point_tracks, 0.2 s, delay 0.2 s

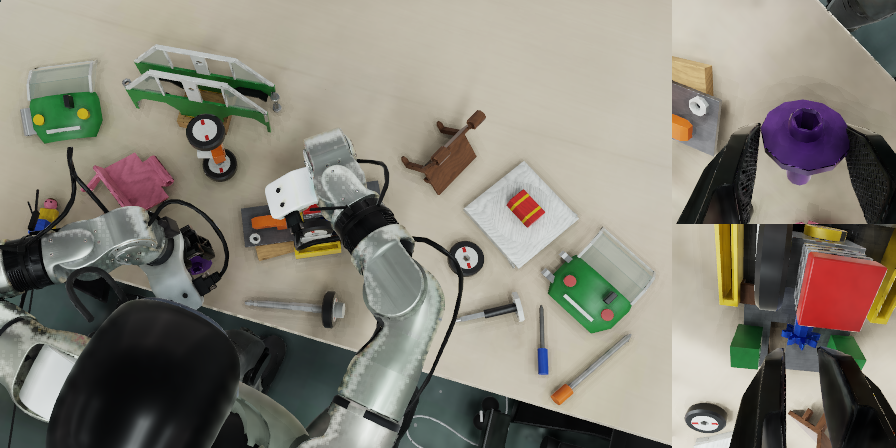R 9 -27 905, 8 29 95, -28 -91 30, 18. L -196 55 906, 26 24 93, -88 45 13, 45. Camera 928, 0 -30 -95
0: (334.9, 172.7, 0.790)
1: (346.3, 216.9, 0.899)
2: (338.4, 191.8, 0.910)
10: (149.2, 244.8, 0.794)
11: (174.8, 273.9, 0.910)
12: (214.9, 252.9, 0.902)

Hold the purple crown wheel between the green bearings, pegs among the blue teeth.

0: (335.0, 172.7, 0.790)
1: (346.3, 216.6, 0.899)
2: (338.5, 192.1, 0.910)
10: (148.2, 243.1, 0.791)
11: (188.1, 265.2, 0.905)
12: (200.5, 258.6, 0.902)
